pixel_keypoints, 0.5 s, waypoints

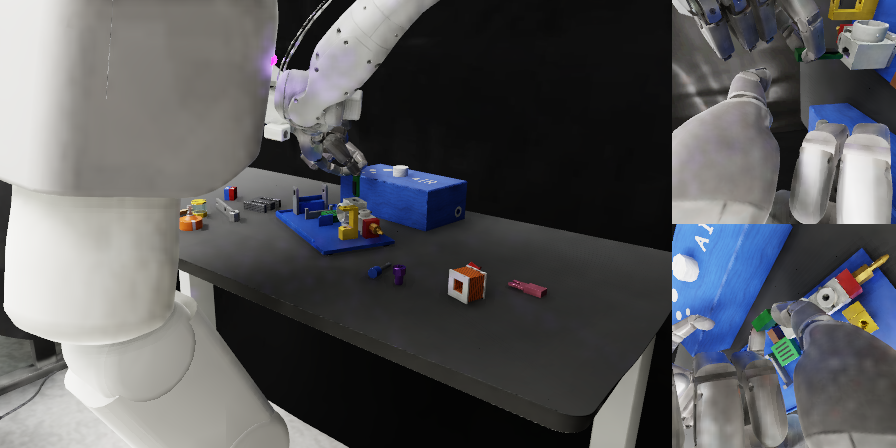R 36 -99 1077, 75 47 47, 42 21 -88, 17, tips -39 -87 193, -37 -111 193, -19 -80 97, 0 -82 92, 20 -87 81. L 15 -140 1148, 26 51 -82, 59 59 55, 69, tips -52 62 200, -51 143 200, -17 78 100, 1 80 93, 21 82 84. Camera 347, 0 -95 -30

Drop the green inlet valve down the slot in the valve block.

R471376500516427494521429508t500500500m500500500 L493365500521420501494374499t500500500i500500500
